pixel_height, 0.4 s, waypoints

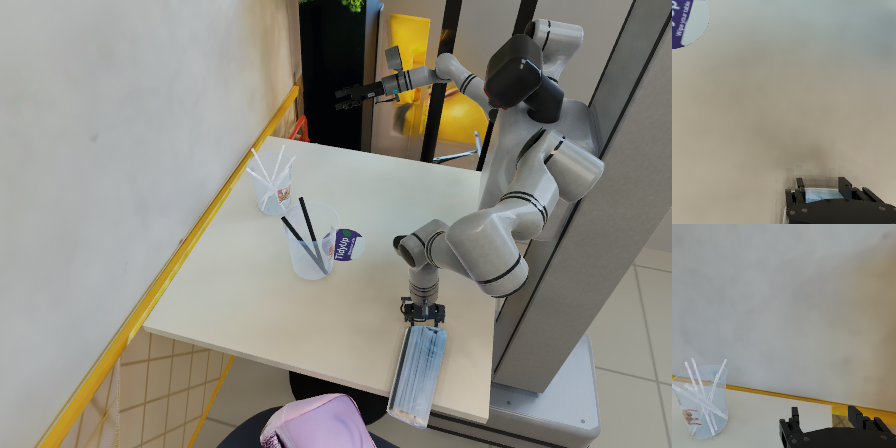R 11 765 1283, -95 30 0, 0 1 100, 64. L 197 923 599, 15 98 16, 98 -13 -12, 47. Camera 963, 0 71 70, 100 0 0

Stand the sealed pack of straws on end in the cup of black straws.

L430332071500499515506
